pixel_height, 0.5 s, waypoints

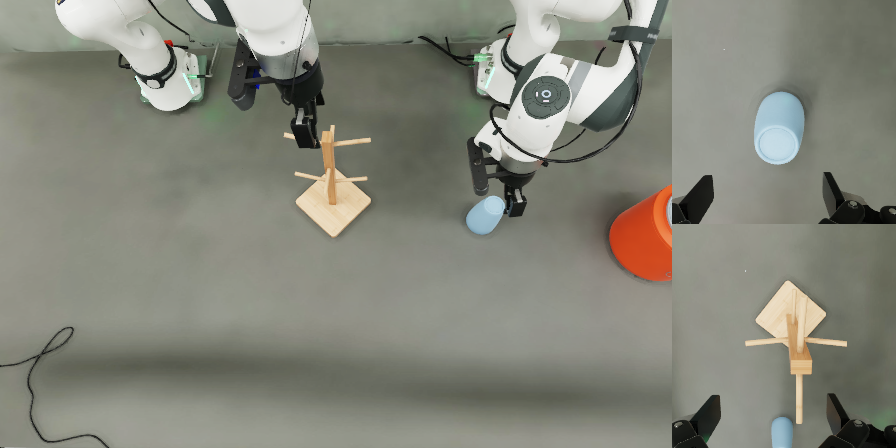R -54 625 424, 15 99 0, 8 -1 100, 89. L 365 870 390, 16 99 -2, -4 3 100, 89. Camera 1052, -3 94 35, 100 3 0

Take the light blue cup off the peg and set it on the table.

R317125427500500500501 L504190198504502503499
